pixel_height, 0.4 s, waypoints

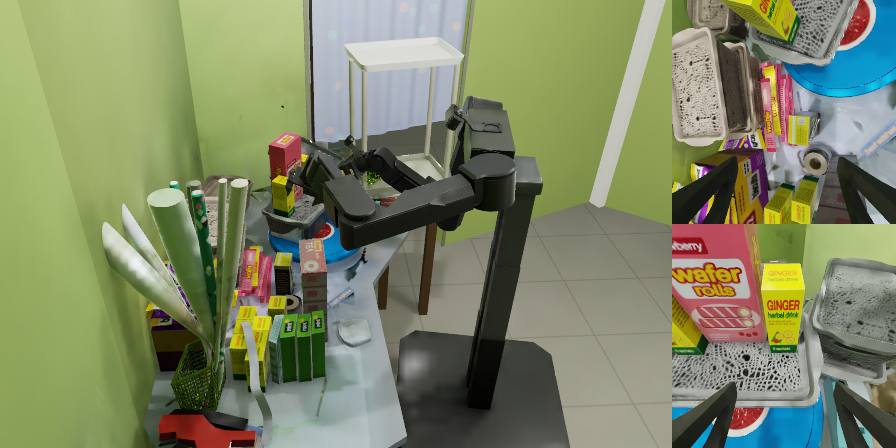R 13 1022 1821, -79 47 39, 44 0 90, 74. L -104 954 1535, -36 87 33, 92 39 -5, 77. Camera 1295, 0 56 83, 100 0 0

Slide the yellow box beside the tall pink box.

R340170277501499501501 L301198340499500500501
